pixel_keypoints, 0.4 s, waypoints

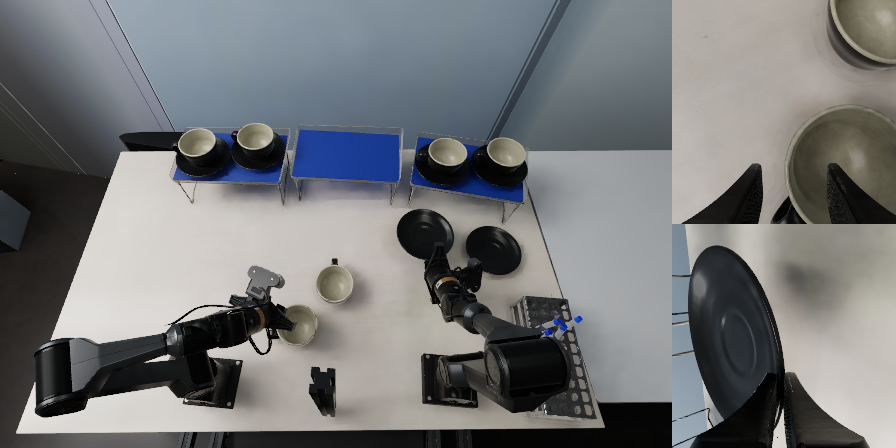R 250 97 975, -2 -37 93, 3 93 37, 5. L -144 204 882, 27 14 95, 90 32 -30, 33. Camera 986, 0 -50 -86

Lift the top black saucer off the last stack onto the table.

R578584522558551521558560517 L422634520452637520431622518
